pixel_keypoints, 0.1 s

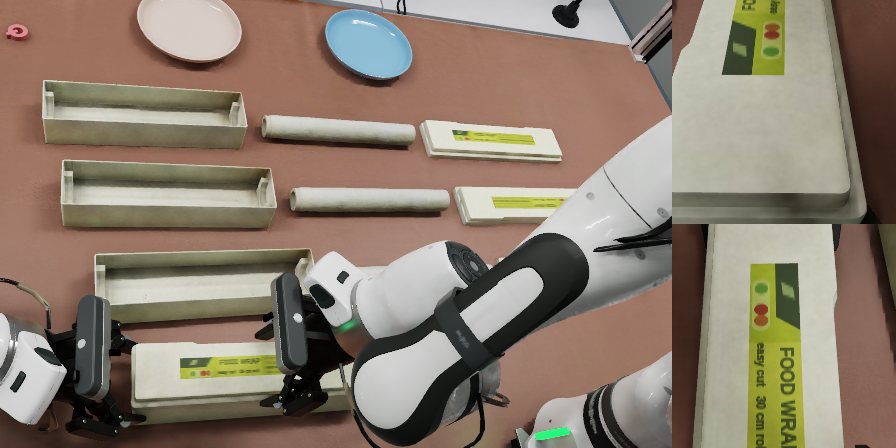R -99 199 850, -69 43 58, -13 -87 48, 88. L -261 216 839, 51 36 78, 14 86 -49, 89. Camera 892, 32 -51 -80

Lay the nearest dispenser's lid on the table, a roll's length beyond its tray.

R482676506427781504420661507 L232719501307804501307684501
